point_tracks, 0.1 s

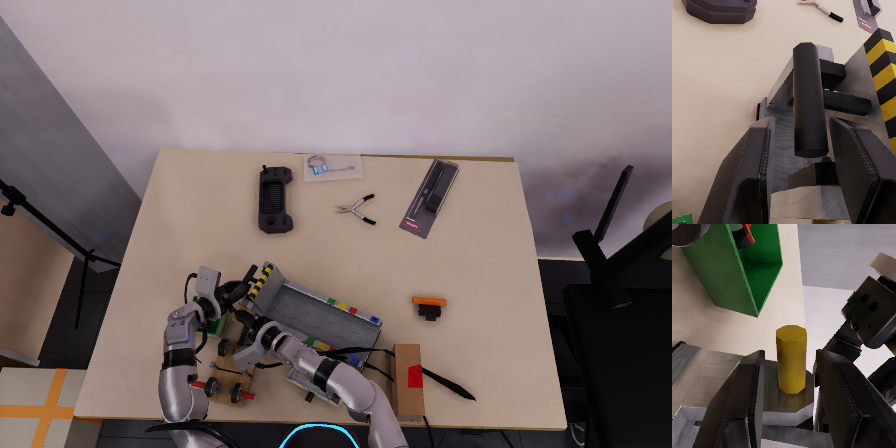R -225 221 1014, -76 -31 57, -28 -63 -73, 30. L -226 148 1031, 59 -36 72, 80 15 -58, 31. Camera 1099, -1 -48 -88
0: (275.8, 340.5, 0.946)
1: (246.0, 321.8, 1.032)
2: (236.6, 312.0, 0.996)
10: (201.8, 310.3, 0.944)
11: (249.6, 287.8, 1.016)
12: (235.3, 282.9, 1.046)

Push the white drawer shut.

0: (279.6, 342.8, 0.938)
1: (248.8, 324.4, 1.024)
2: (239.3, 314.6, 0.987)
10: (197.1, 313.2, 0.935)
11: (245.8, 290.2, 1.007)
12: (231.2, 285.1, 1.037)
